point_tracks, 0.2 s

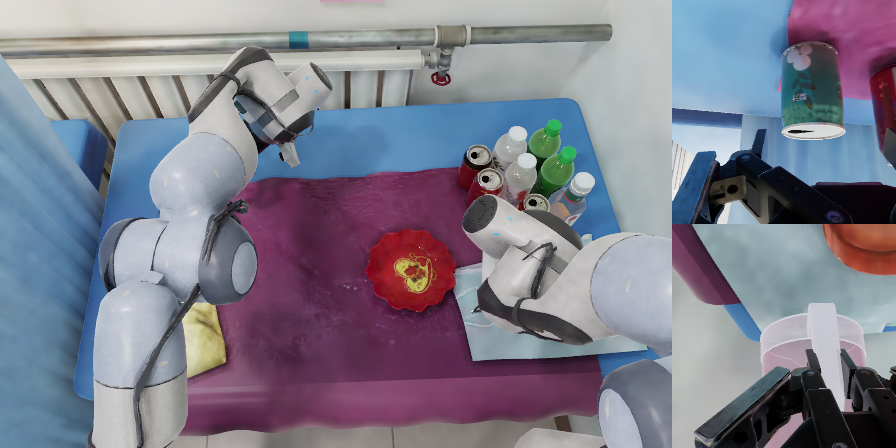R 458 129 1060, 68 42 60, 13 -87 47, 20. L -277 -117 1220, -72 49 48, 30 85 -43, 88. Camera 1142, -2 -45 -89
0: (544.3, 267.1, 0.988)
1: (573.0, 300.0, 1.051)
2: (571.6, 281.0, 1.069)
10: (246.8, 141.4, 1.163)
11: (217.0, 191.8, 1.197)
12: (207.4, 152.5, 1.244)

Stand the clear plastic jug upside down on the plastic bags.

0: (540.5, 268.4, 0.996)
1: (568.4, 295.9, 1.064)
2: (567.8, 286.1, 1.074)
10: (246.8, 141.4, 1.163)
11: (216.9, 191.8, 1.197)
12: (207.4, 152.5, 1.244)
